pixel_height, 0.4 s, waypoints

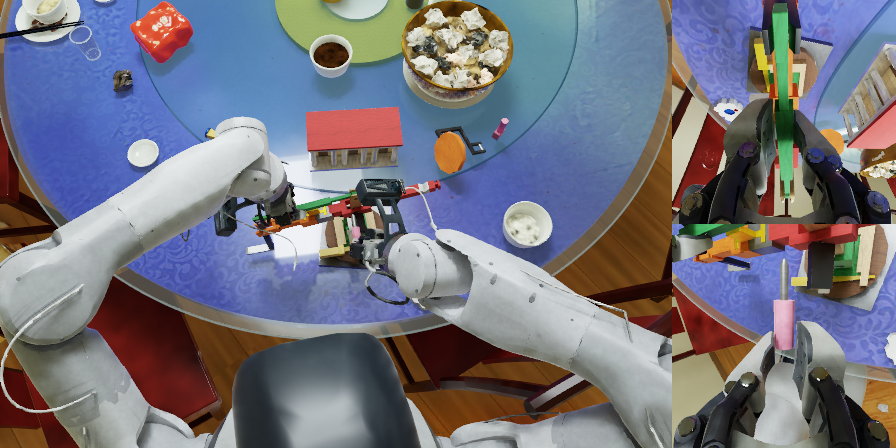R 34 895 305, -41 81 43, 91 37 17, 14. L -92 929 382, 20 98 5, -18 -1 98, 12. Camera 1139, -1 93 36, 100 1 0

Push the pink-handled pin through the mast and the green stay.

R363237244501500499486 L292212210500500498488
